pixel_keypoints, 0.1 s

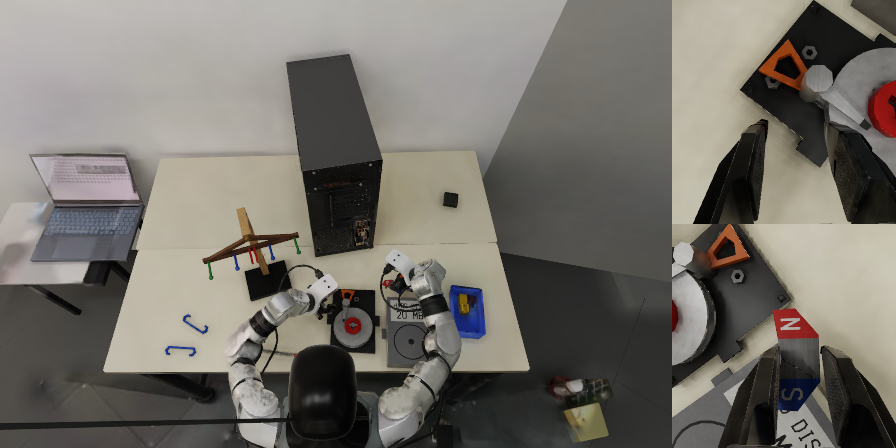R 168 172 1121, -40 31 86, 62 -60 50, 24. L -17 219 1119, 51 14 85, 57 68 -46, 35. Camera 1147, -3 -53 -85

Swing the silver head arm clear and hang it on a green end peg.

R596588486568600496572593485 L483615491509630494497605497
